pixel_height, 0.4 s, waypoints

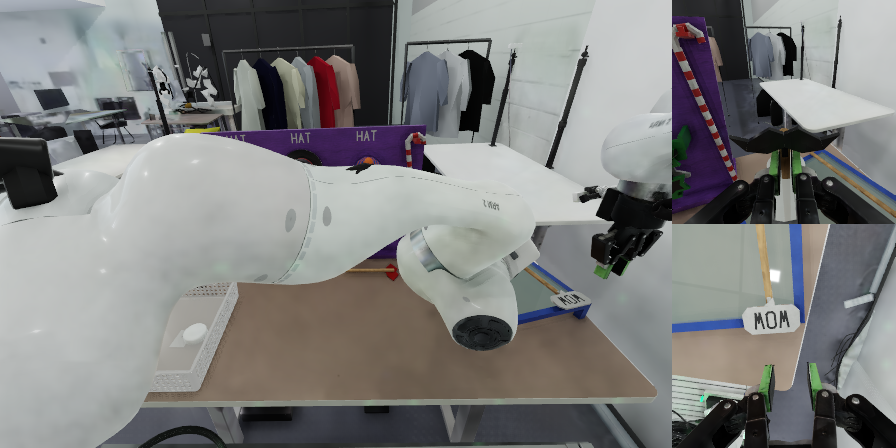R 548 399 490, -1 100 0, 97 0 23, 32. L 289 319 575, 35 4 93, 94 0 -35, 9. Camera 558, -2 48 88, 100 4 0

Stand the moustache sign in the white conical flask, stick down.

R610270159500500500501 L473223230501500500491
